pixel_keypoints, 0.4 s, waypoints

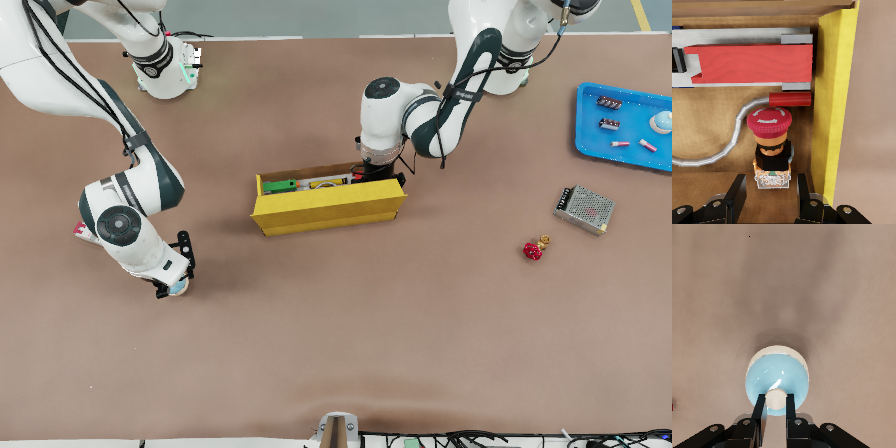R -425 140 992, -15 40 90, 34 88 -33, 19. L 111 -56 1072, 6 62 78, 99 -13 3, 46. Camera 1044, -1 -35 -94

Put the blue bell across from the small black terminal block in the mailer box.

R312529437325553439328564445 L569378434578431439552435439
